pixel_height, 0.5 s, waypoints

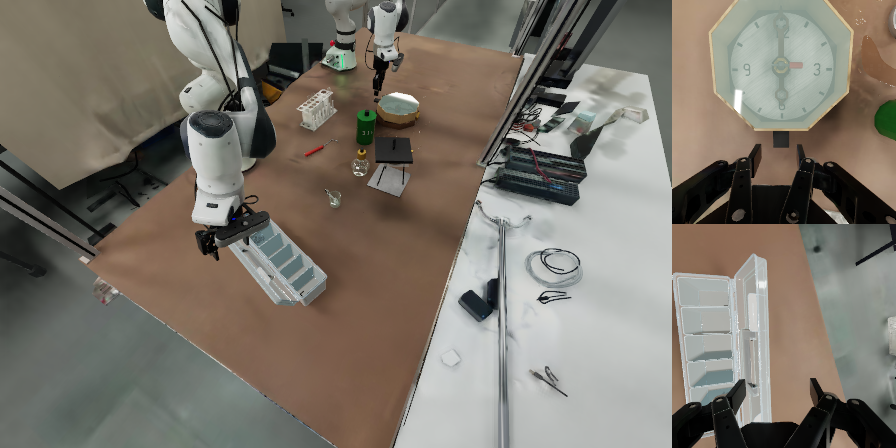R -284 608 343, -19 97 -18, -70 -26 -67, 80. L 201 736 1337, 0 100 0, -38 0 -92, 48. Camera 857, -1 82 57, 100 2 0

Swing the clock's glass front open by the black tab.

R232250248500500500499 L377099075500499500501
